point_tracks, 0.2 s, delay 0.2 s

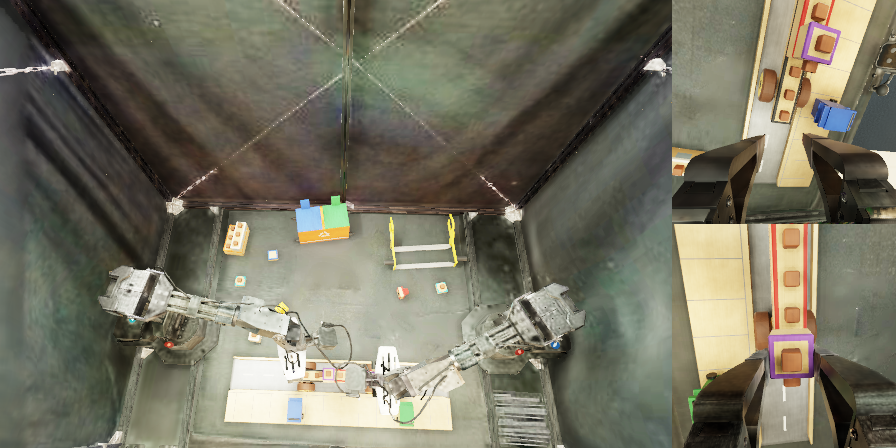R 101 400 1027, -27 32 91, 1 -94 33, 31. L -109 363 1033, 6 62 78, 20 76 -62, 35. Camera 1240, 0 -44 -90
0: (393.3, 380.0, 0.918)
1: (374.9, 388.6, 1.019)
2: (374.6, 367.6, 1.036)
10: (286.7, 345.3, 0.939)
11: (295.5, 373.1, 1.016)
12: (292.8, 352.7, 1.050)

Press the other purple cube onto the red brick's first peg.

0: (392.7, 379.8, 0.920)
1: (374.8, 381.9, 1.026)
2: (374.6, 373.7, 1.033)
10: (277.3, 365.3, 0.930)
11: (290.7, 382.0, 1.024)
12: (291.7, 360.3, 1.048)
